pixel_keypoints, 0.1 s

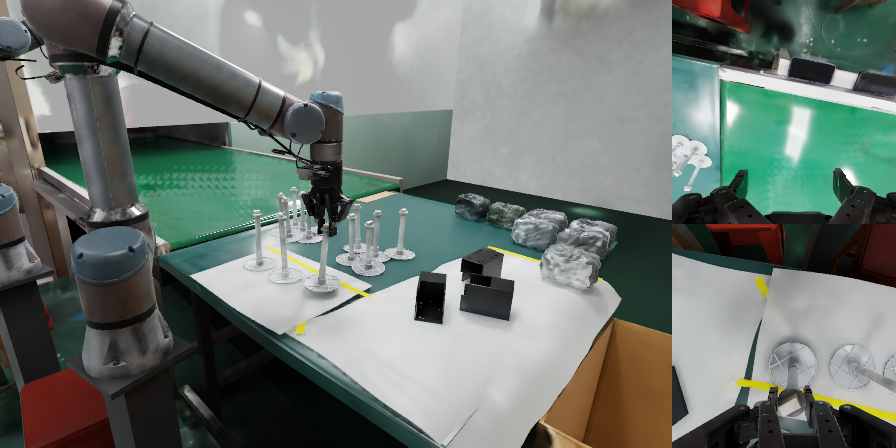R -22 15 971, 0 95 31, -83 -18 53, 29. L -731 -360 1269, 26 71 66, -83 -19 53, 88. Camera 489, 0 -95 -32

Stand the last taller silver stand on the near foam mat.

R484448501488520508481517493
